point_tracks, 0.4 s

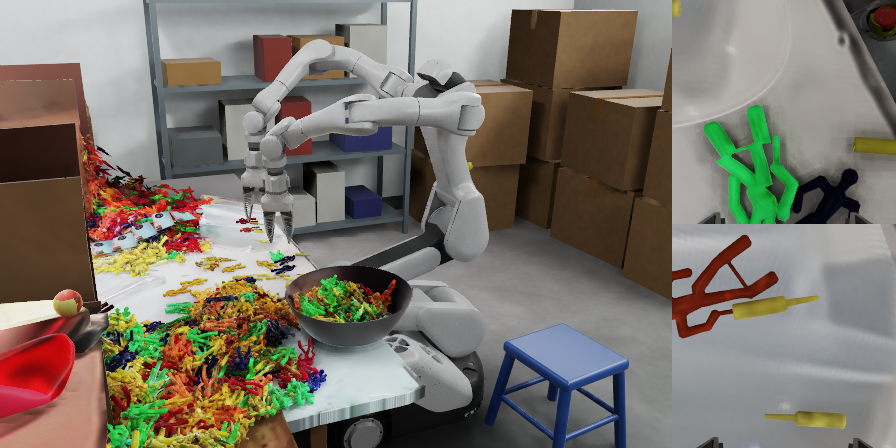R -274 -23 2197, -1 97 26, 99 4 -10, 54. L -184 48 2069, 2 88 47, 100 2 -8, 51. Camera 833, 0 -94 -34
0: (257.1, 183.8, 2.166)
1: (247.6, 217.1, 2.201)
2: (268.3, 217.8, 2.193)
10: (278.0, 206.0, 2.012)
11: (291.0, 238.7, 2.066)
12: (269.8, 238.2, 2.072)

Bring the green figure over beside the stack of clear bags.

0: (258.2, 184.8, 2.156)
1: (248.5, 218.2, 2.191)
2: (269.6, 218.9, 2.184)
10: (278.7, 207.5, 1.991)
11: (289.4, 239.9, 2.050)
12: (271.4, 241.5, 2.041)
